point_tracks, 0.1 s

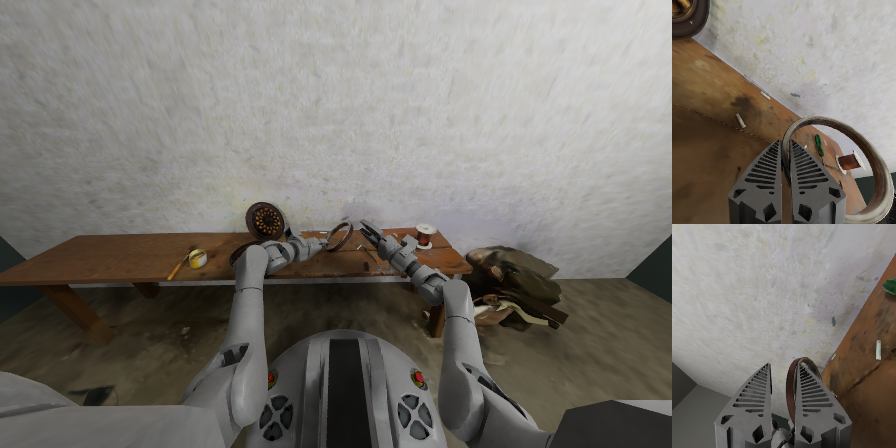R 113 11 776, -58 -55 60, 9 69 72, 45. L -50 92 863, 44 -1 90, 71 -61 -35, 13. Base. Camera 594, -1 -86 -50
0: (384.9, 244.7, 0.704)
1: (363.6, 221.3, 0.753)
2: (363.3, 232.0, 0.800)
10: (310.4, 247.4, 0.756)
11: (327.6, 242.0, 0.858)
12: (322.6, 246.2, 0.869)
base: (0.000, 0.000, 0.000)

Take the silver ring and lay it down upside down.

0: (380.0, 245.2, 0.711)
1: (361.7, 219.3, 0.751)
2: (358.6, 230.2, 0.798)
10: (309.0, 247.9, 0.759)
11: (326.5, 241.4, 0.859)
12: (324.0, 244.4, 0.867)
